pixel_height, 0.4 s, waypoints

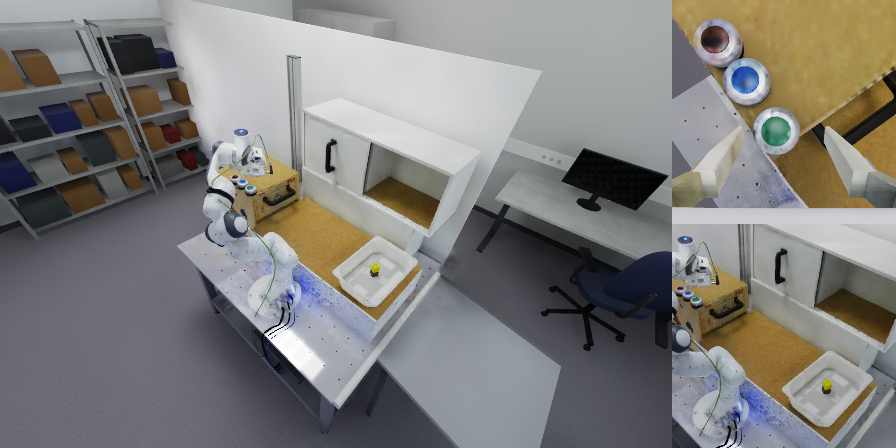R -453 923 1463, -7 94 33, 97 -1 23, 79. Camera 1257, 4 66 75, 100 -6 0

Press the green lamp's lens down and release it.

done
